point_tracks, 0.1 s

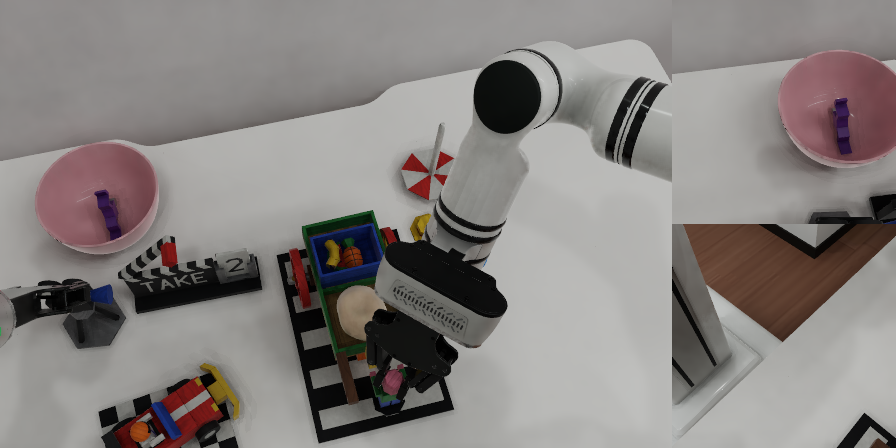R 58 155 688, -25 78 57, -86 -45 24, 20. L -296 72 702, -4 -4 100, 100 -8 3, 59. Camera 804, 0 -46 -89
0: (433.4, 292.1, 0.619)
1: (411.8, 389.5, 0.683)
2: (376.6, 369.5, 0.693)
10: (-10.0, 315.1, 0.583)
11: (83.7, 291.1, 0.704)
12: (5.8, 297.5, 0.701)

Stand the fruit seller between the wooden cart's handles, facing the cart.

0: (431.7, 294.3, 0.625)
1: (401.2, 385.3, 0.692)
2: (383.7, 375.3, 0.697)
10: (-9.8, 315.0, 0.583)
11: (84.7, 291.0, 0.704)
12: (5.4, 297.3, 0.701)
